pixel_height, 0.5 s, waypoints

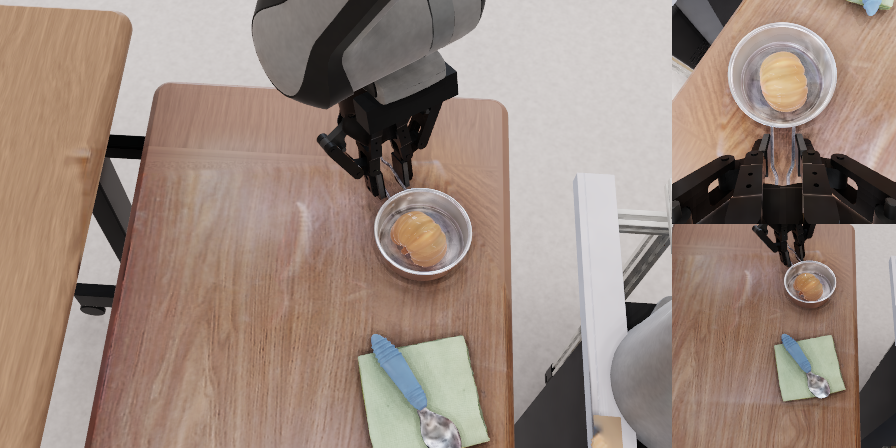R 55 758 441, 16 94 -30, -88 0 -47, 21. Camera 792, 0 89 45, 100 0 0

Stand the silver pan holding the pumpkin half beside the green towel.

R384168071500495500479
